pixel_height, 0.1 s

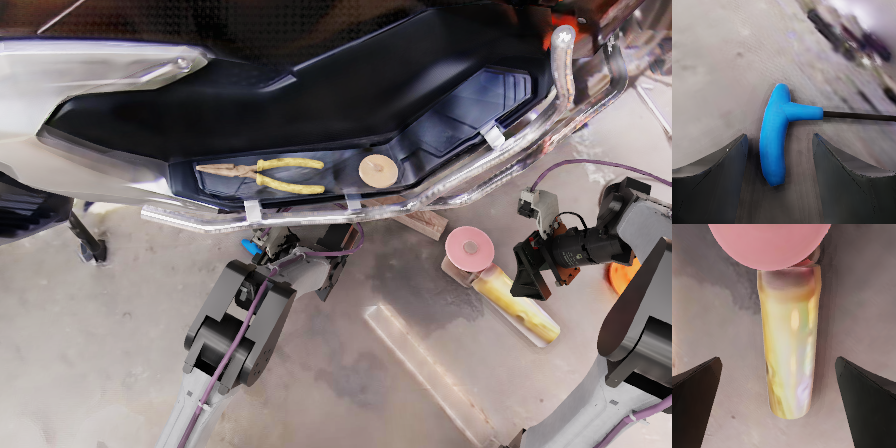R 346 779 314, -50 84 21, 71 26 65, 86. L -154 879 412, -81 30 50, 50 -10 86, 48. Camera 899, 0 88 48, 100 0 0

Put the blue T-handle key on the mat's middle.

R527276120500500500501 L260251022494502501499
